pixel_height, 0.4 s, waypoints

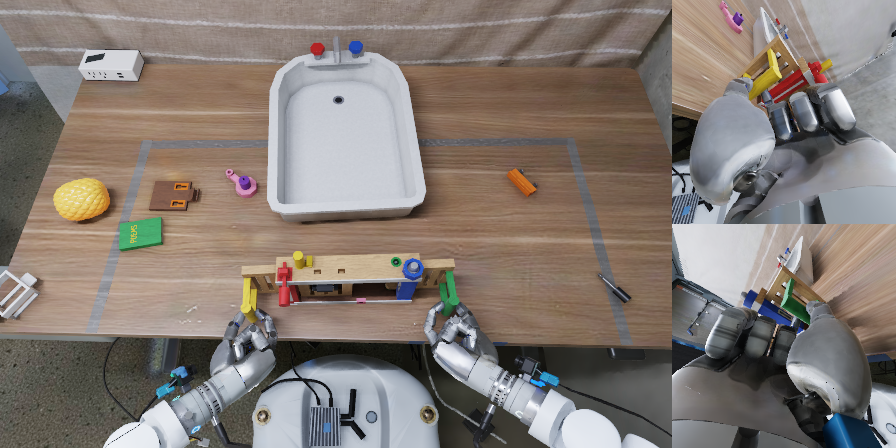R 197 776 230, 2 8 100, 100 0 -2, 17, tips -46 -148 231, -44 -171 231, -20 -142 134, 1 -143 131, 21 -149 123. L -168 782 217, -14 8 99, 99 -2 14, 16, tips -63 152 217, -62 177 218, -32 149 122, -11 150 120, 9 156 112. Camera 845, -1 89 46, 100 1 0

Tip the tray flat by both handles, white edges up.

R452301091500498500483i500500500m500500500 L249311085500501500484i500500500r500500500
